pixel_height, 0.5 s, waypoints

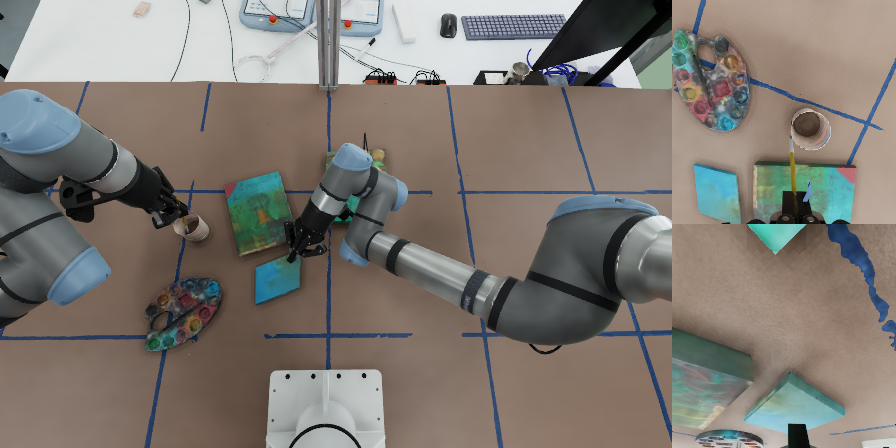R -94 783 190, -48 67 -57, 77 0 -64, 0. L -316 615 251, 13 99 5, -34 0 94, 5. Camera 829, 2 94 34, 100 -2 0

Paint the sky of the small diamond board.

R293258046500500500501 L185220213498500503495
